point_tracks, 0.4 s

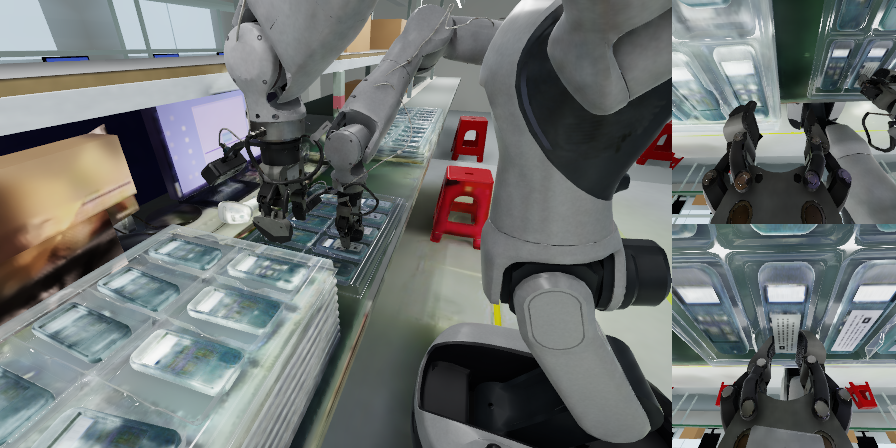R 32 45 780, 0 87 50, 39 -46 80, 29. L -79 3 517, 1 87 50, 39 -46 80, 62. Camera 457, 0 -87 -50
0: (349.5, 198.4, 0.720)
1: (345.1, 246.9, 0.760)
2: (352.1, 236.9, 0.800)
10: (281.6, 155.2, 0.457)
11: (300.3, 214.9, 0.549)
12: (274.7, 238.0, 0.484)

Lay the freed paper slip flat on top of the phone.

0: (349.9, 196.6, 0.718)
1: (344.5, 246.5, 0.753)
2: (353.1, 234.5, 0.801)
10: (281.6, 155.5, 0.456)
11: (300.2, 215.3, 0.549)
12: (274.7, 238.3, 0.484)
